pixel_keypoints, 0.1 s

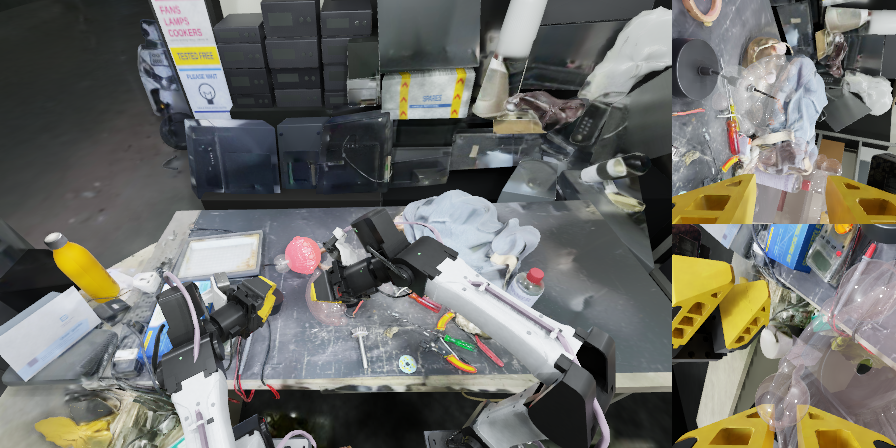R -36 142 625, -81 43 41, 55 29 79, 8. L -139 143 654, 57 -33 76, 18 -85 -50, 31. Camera 842, -3 -70 -71

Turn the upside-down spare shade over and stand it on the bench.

R518589519476625552482623539 L372647470413579497410603491
